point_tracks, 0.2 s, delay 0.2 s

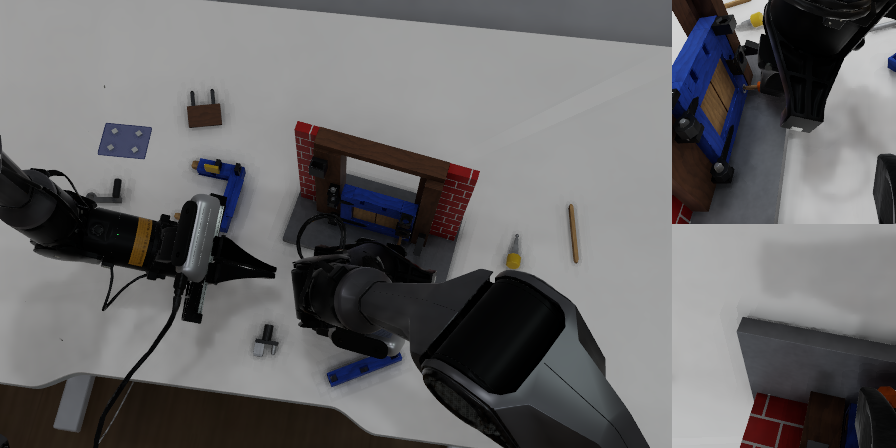R 70 43 910, 38 -10 92, -91 -20 36, 9. L -84 54 843, 91 23 35, -17 97 -19, 0. Camera 886, 0 -40 -92
0: (358.3, 274.7, 0.800)
1: (403.2, 261.0, 0.905)
2: (381.3, 256.0, 0.915)
10: (159.8, 248.4, 0.801)
11: (261.4, 279.6, 0.841)
12: (264.7, 262.6, 0.845)

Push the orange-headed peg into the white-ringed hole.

0: (358.8, 274.7, 0.798)
1: (399.3, 260.5, 0.905)
2: (384.1, 257.0, 0.912)
